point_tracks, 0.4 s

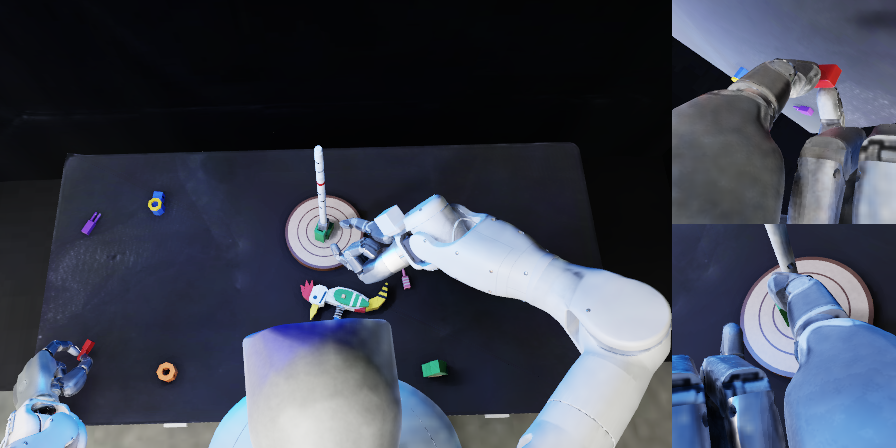R 7 23 1150, -80 -41 44, 38 -91 -15, 35, tips -49 -72 202, -46 -116 202, -26 -75 100, -5 -78 94, 13 -85 83. L -491 249 1153, 28 -15 95, -92 -34 21, 7, tips -38 88 191, -39 101 191, -25 76 99, -4 79 94, 15 84 84. Camera 1231, -1 -36 -93
0: (392.1, 263.4, 1.097)
1: (334.3, 249.0, 1.154)
2: (345.2, 223.2, 1.146)
3: (-0.049, -0.072, 0.202)
4: (-0.046, -0.116, 0.202)
5: (-0.026, -0.075, 0.100)
6: (-0.005, -0.078, 0.094)
7: (0.013, -0.085, 0.083)
10: (34.1, 377.7, 1.039)
11: (75.5, 350.5, 1.156)
12: (86.9, 355.9, 1.150)
13: (-0.038, 0.088, 0.191)
14: (-0.039, 0.101, 0.191)
15: (-0.025, 0.076, 0.099)
16: (-0.004, 0.079, 0.094)
17: (0.015, 0.084, 0.084)

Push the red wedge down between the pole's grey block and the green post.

0: (392.7, 261.9, 1.106)
1: (335.5, 251.7, 1.167)
2: (341.1, 225.5, 1.146)
4: (-0.046, -0.116, 0.201)
10: (33.8, 377.1, 1.037)
11: (80.7, 350.3, 1.150)
12: (88.8, 354.6, 1.145)
